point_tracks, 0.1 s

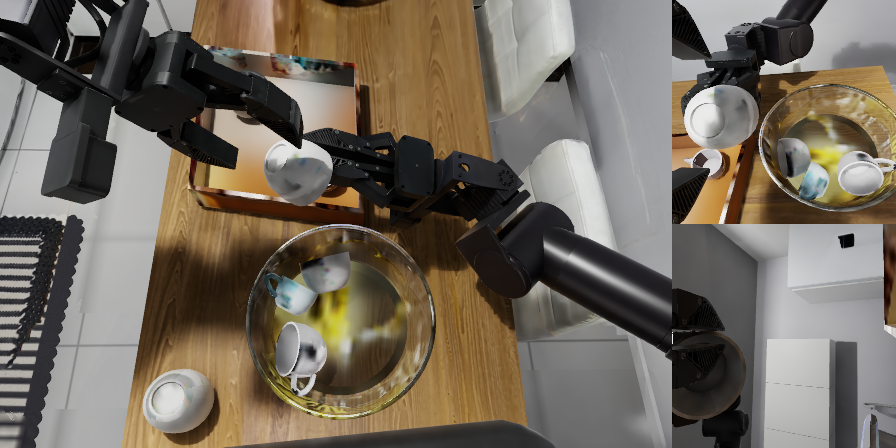R -37 -89 570, -95 -19 -26, -8 92 -38, 12. L -71 -79 513, 59 32 74, -80 15 58, 92. Camera 714, 1 -38 -93
0: (396.0, 172.2, 0.601)
1: (306.9, 139.1, 0.576)
2: (304.1, 161.8, 0.564)
10: (179.1, 93.9, 0.424)
11: (236.2, 163.0, 0.546)
12: (311.2, 138.5, 0.481)

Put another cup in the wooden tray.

0: (396.1, 171.0, 0.599)
1: (306.3, 141.7, 0.571)
2: (304.6, 156.0, 0.564)
10: (179.0, 93.5, 0.424)
11: (235.9, 162.9, 0.546)
12: (311.3, 138.3, 0.481)
